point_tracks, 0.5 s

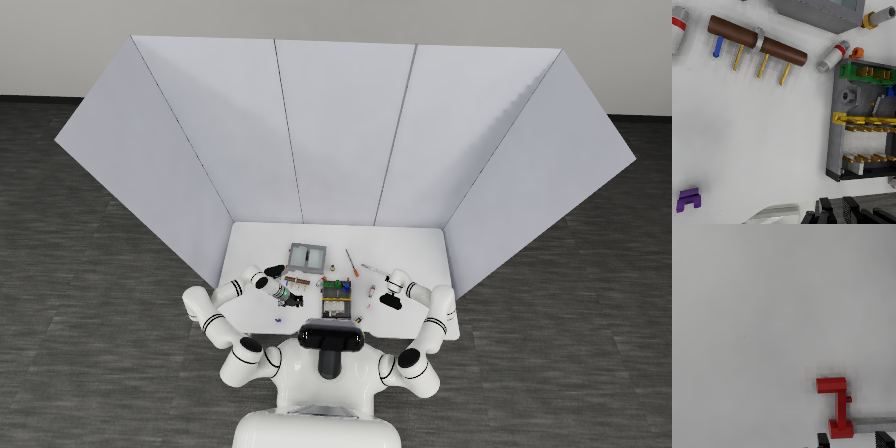R 284 280 1473, 17 17 97, -91 -35 22, 43. L -163 356 1343, 37 50 78, 93 -27 -26, 15. Camera 1504, 1 -50 -87
0: (395.0, 282.0, 1.356)
1: (400.6, 284.2, 1.466)
2: (388.3, 279.1, 1.480)
10: (285.7, 295.8, 1.249)
11: (302.8, 303.6, 1.339)
12: (295.7, 305.2, 1.348)

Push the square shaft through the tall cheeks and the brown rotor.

0: (395.4, 282.6, 1.361)
1: (401.2, 284.6, 1.470)
2: (388.8, 279.7, 1.484)
10: (285.8, 295.7, 1.249)
11: (302.7, 303.6, 1.339)
12: (295.8, 305.1, 1.348)
